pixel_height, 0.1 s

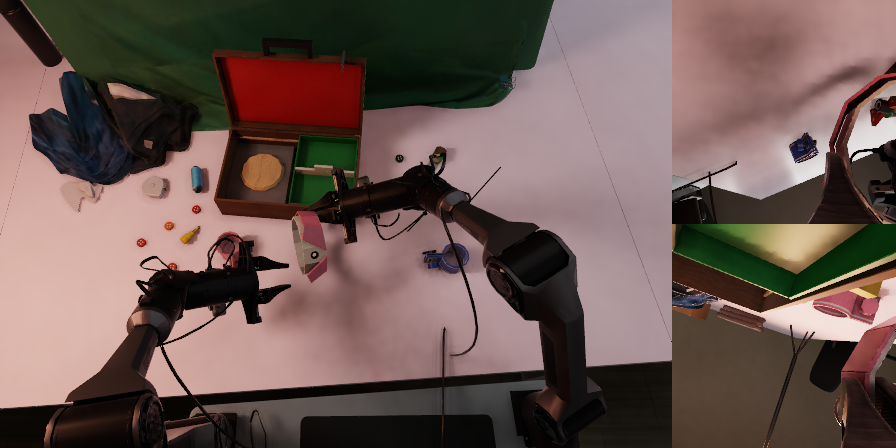R -65 783 382, -92 40 -5, 18 31 -93, 9. L -119 796 258, 70 63 33, -10 -37 92, 31. Camera 903, -2 91 42, 100 2 0

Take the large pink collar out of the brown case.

R311215123506496498494 L272277120504514511501
